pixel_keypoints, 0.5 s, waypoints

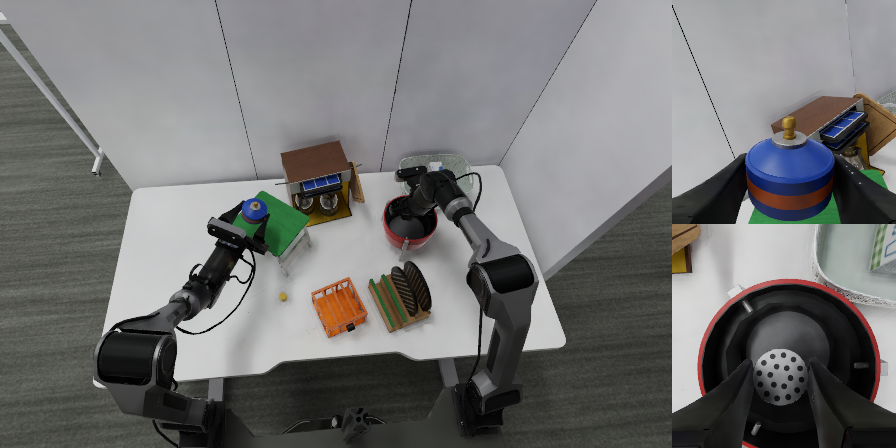R 197 -32 1070, -10 23 97, 97 -21 15, 37. L -194 -26 938, 38 -76 52, 89 46 3, 58. Camera 1035, 0 -51 -86

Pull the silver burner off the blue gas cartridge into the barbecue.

R585476538568493537575491531 L367551486401495492387483488
